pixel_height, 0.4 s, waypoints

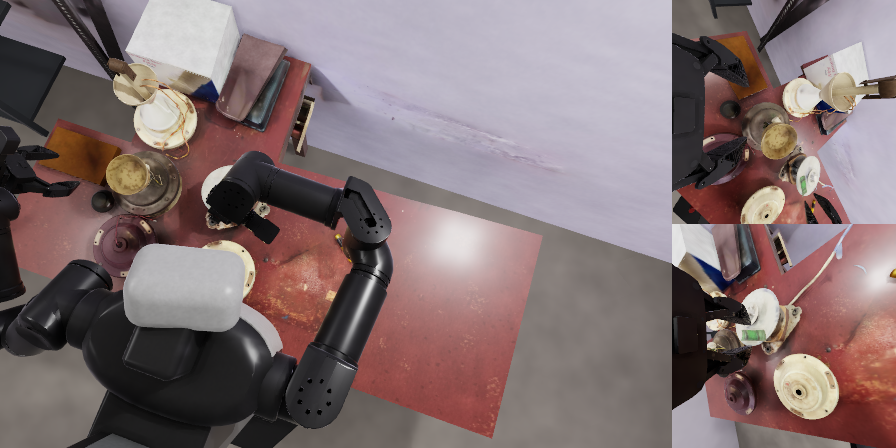R -296 1130 291, -30 93 21, -56 0 -83, 40. L -681 1079 377, 43 83 36, 66 -1 -75, 92. Camera 1307, 0 98 21, 100 0 0

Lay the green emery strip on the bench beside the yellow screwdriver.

R228210148500500500501
